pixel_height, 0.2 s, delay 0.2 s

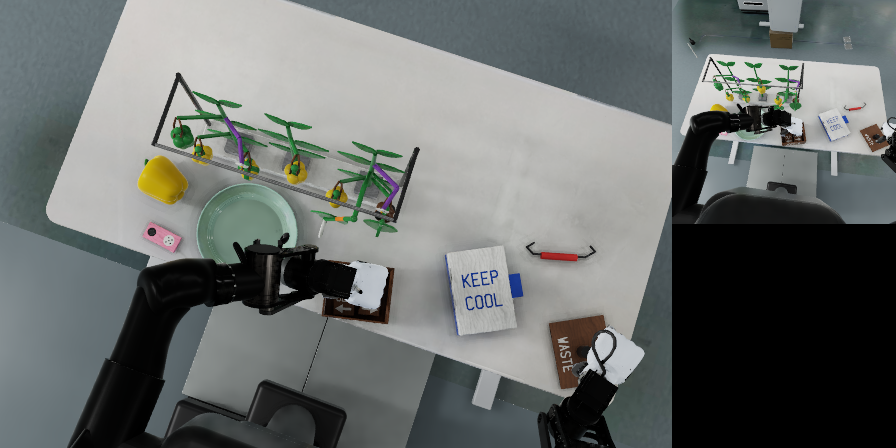R 485 1503 -47, -13 98 13, 71 0 70, 71, tips -27 103 191, -28 191 205, -38 125 157, -59 130 148, -79 136 140. L 20 1500 59, -35 93 -13, 93 34 -11, 44, tips 9 110 197, 11 186 203, 23 127 151, 45 133 146, 66 138 140. Camera 1560, 0 99 13, 100 0 0

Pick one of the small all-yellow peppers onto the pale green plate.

R590353057500500500504i500500500 L347297076500499500512t500498500i500502500
